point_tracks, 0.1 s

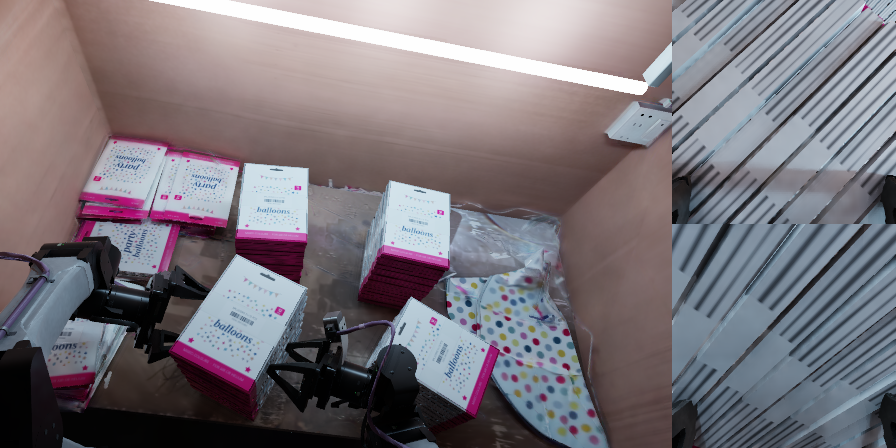R -84 218 690, -95 -27 16, 18 -6 98, 88. L -224 158 705, 86 28 43, 39 -90 -20, 89. Camera 893, 15 -54 -83
0: (355.2, 384.0, 0.671)
1: (273.2, 372.9, 0.637)
2: (293.3, 347.9, 0.743)
10: (122.2, 305.8, 0.653)
11: (211.4, 291.2, 0.694)
12: (189.7, 347.9, 0.716)

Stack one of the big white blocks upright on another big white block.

0: (357.1, 376.5, 0.642)
1: (271.3, 366.4, 0.603)
2: (292.3, 335.6, 0.710)
10: (124.3, 307.1, 0.626)
11: (216.5, 288.9, 0.661)
12: (197.4, 351.0, 0.680)
